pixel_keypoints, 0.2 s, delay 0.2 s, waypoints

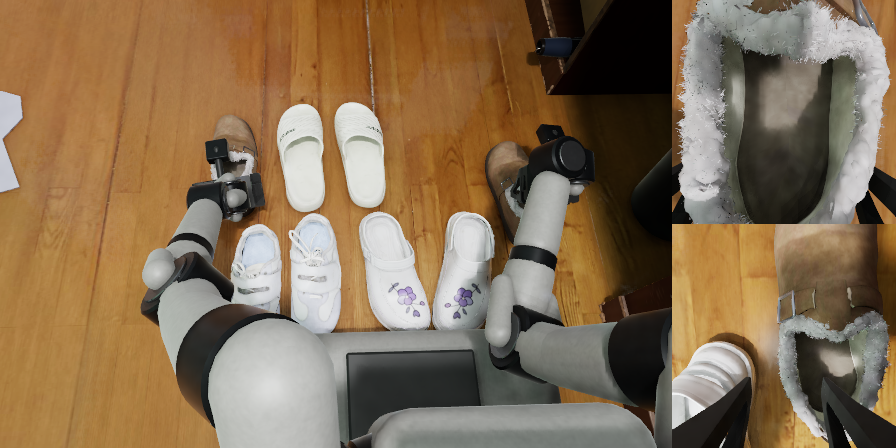R 375 -61 971, -18 14 97, 98 5 18, 45. L -217 -68 1050, -3 -14 99, 99 -17 1, 89. Camera 988, 1 -38 -92

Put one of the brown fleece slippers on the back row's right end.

R726435501671453500704456501 L390462504416450503384459504
